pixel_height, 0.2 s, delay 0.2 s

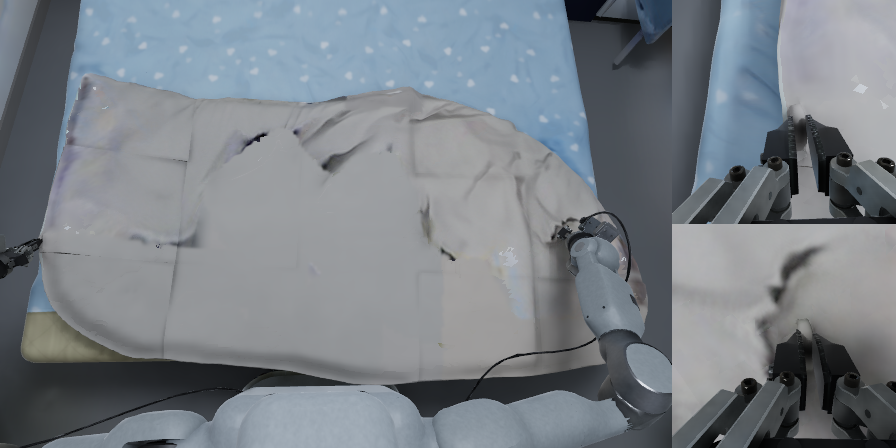R 723 1267 335, 29 88 38, 78 1 -62, 10. L -724 1161 276, 8 78 62, 99 -15 7, 8. Camera 1367, 4 96 27, 100 -4 0

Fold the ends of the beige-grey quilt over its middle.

R564238095498499501490 L039236270502502497492
